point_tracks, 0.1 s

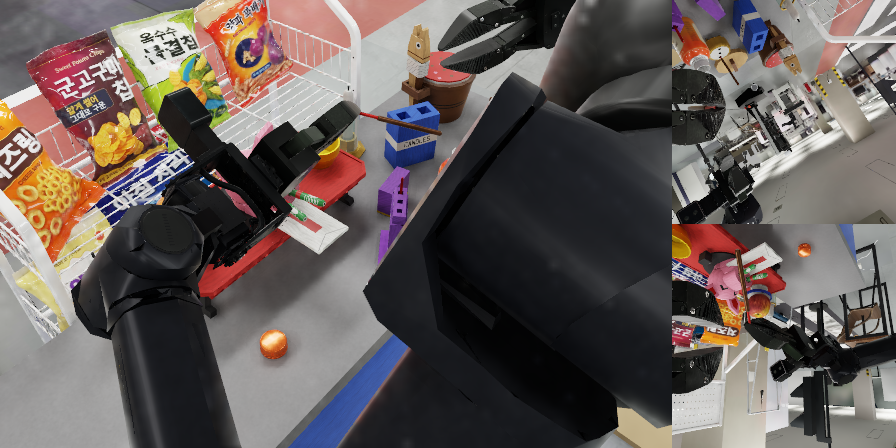R 138 -210 742, -90 42 -6, -25 -64 -73, 22. L 20 -139 749, 59 -53 61, 46 -41 -79, 4. Camera 726, 0 -70 -71
0: (534.3, 14.6, 0.750)
1: (450.1, 67.5, 0.757)
2: (446.4, 39.0, 0.727)
10: (291.2, 156.4, 0.675)
11: (356.9, 106.9, 0.739)
12: (347.8, 117.4, 0.758)

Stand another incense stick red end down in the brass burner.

0: (534.3, 14.6, 0.749)
1: (450.1, 67.8, 0.757)
2: (446.3, 38.8, 0.726)
10: (280.9, 174.3, 0.680)
11: (339.3, 108.2, 0.734)
12: (335.3, 118.3, 0.751)
